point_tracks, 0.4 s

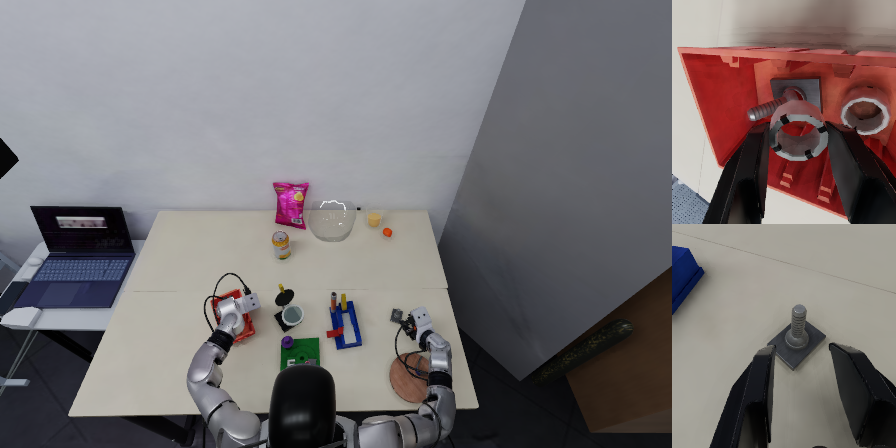R 231 314 1096, -40 -25 88, 89 -32 32, 34. L -340 292 1091, -20 33 92, 40 89 -23, 34. Camera 1089, 2 -65 -76
0: (429.6, 339.3, 0.991)
1: (399.1, 322.3, 1.088)
2: (412.6, 315.7, 1.105)
10: (228.7, 309.7, 0.980)
11: (235.2, 320.7, 1.085)
12: (229.8, 305.2, 1.097)

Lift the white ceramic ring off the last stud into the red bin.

0: (429.6, 339.3, 0.990)
1: (399.2, 322.3, 1.087)
2: (412.6, 315.6, 1.104)
10: (228.5, 310.8, 0.988)
11: (233.3, 316.1, 1.097)
12: (231.3, 310.4, 1.101)
